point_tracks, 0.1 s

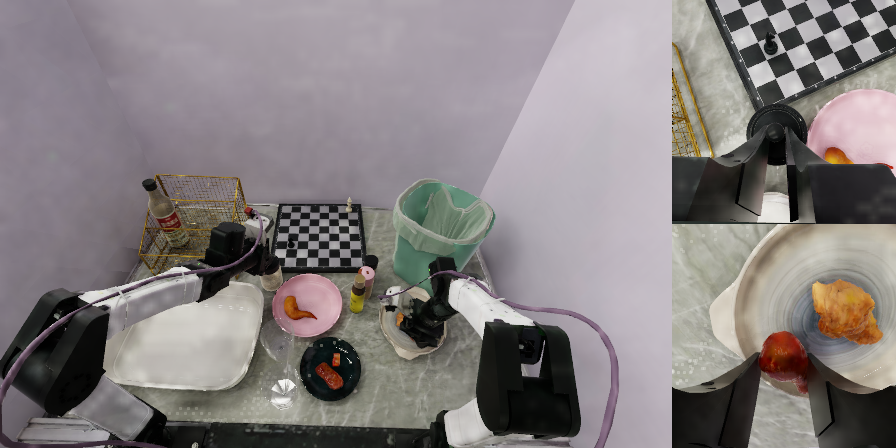R 219 291 786, -35 60 72, 28 -67 69, 42. L -195 95 840, 35 -19 92, 91 32 -28, 13. Camera 803, 2 -70 -71
0: (447.8, 318.0, 0.699)
1: (418.4, 346.1, 0.764)
2: (420.6, 324.4, 0.807)
10: (238.9, 272.3, 0.730)
11: (271.5, 259.8, 0.836)
12: (261.5, 255.6, 0.845)

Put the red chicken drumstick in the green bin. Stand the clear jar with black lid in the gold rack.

0: (460.7, 310.1, 0.627)
1: (427.6, 327.5, 0.717)
2: (428.9, 319.8, 0.729)
10: (230.5, 258.1, 0.692)
11: (264.4, 241.8, 0.795)
12: (258.1, 239.4, 0.801)
